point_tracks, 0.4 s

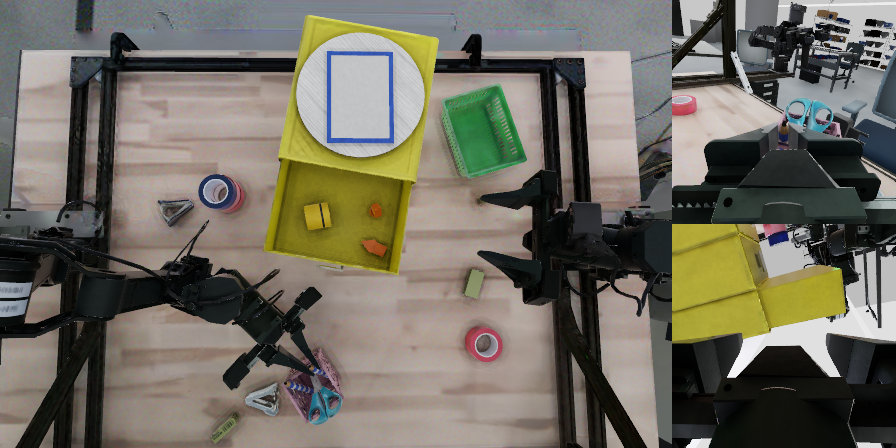R 216 3 520, -98 -19 1, -18 93 -33, 79. L -39 223 571, 72 69 0, -68 71 -20, 9. Camera 699, 2 -8 -100
0: (570.9, 242.0, 0.519)
1: (489.1, 194.6, 0.536)
2: (485.9, 259.3, 0.504)
10: (255.5, 313.5, 0.571)
11: (304.5, 374.0, 0.568)
12: (317.3, 359.6, 0.574)

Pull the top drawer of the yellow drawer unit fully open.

10: (249.3, 308.7, 0.552)
11: (301.8, 369.2, 0.551)
12: (311.0, 358.9, 0.554)
